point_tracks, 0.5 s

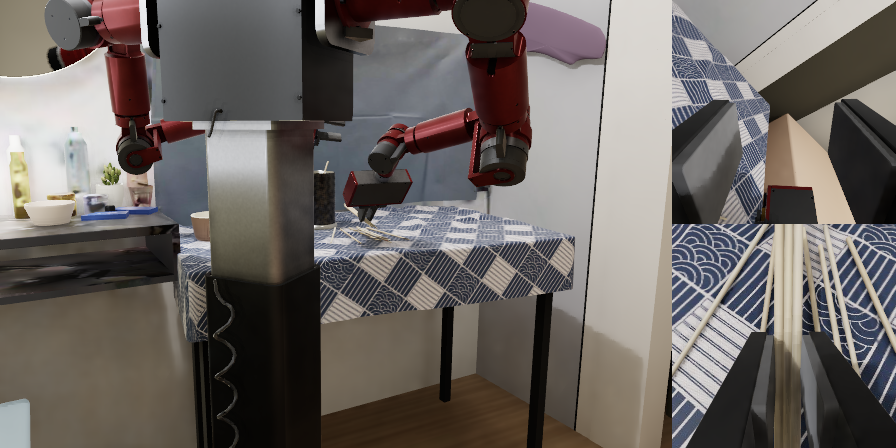R 76 -24 1396, -23 61 75, 94 -7 35, 11. L 7 -260 1484, 98 11 16, 19 -71 -68, 41. Camera 295, 0 -98 -18
0: (379.0, 183.6, 1.306)
1: (359.9, 215.0, 1.391)
2: (371.0, 214.3, 1.402)
10: (295.2, 123.5, 1.464)
11: (340.6, 120.5, 1.463)
12: (336.3, 138.7, 1.504)

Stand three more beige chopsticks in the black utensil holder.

0: (379.7, 171.9, 1.270)
1: (358.4, 195.7, 1.369)
2: (367.6, 195.2, 1.378)
10: (295.2, 123.5, 1.464)
11: (340.6, 120.5, 1.464)
12: (336.3, 138.6, 1.504)
